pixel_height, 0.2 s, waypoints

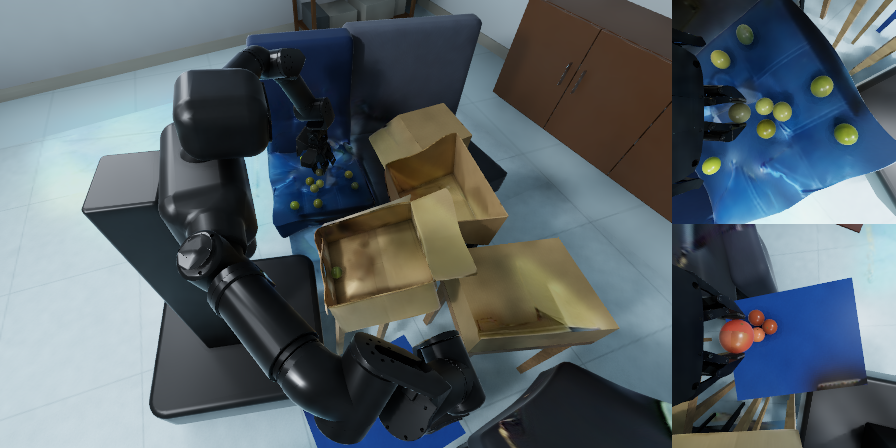R 203 963 170, 1 100 1, -31 -1 95, 52. L -67 1071 1081, 0 100 0, -93 0 37, 33. Camera 1126, 0 80 60, 100 0 0

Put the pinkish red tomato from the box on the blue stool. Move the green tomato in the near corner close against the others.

R418412130498501501496 L320171055500500500496
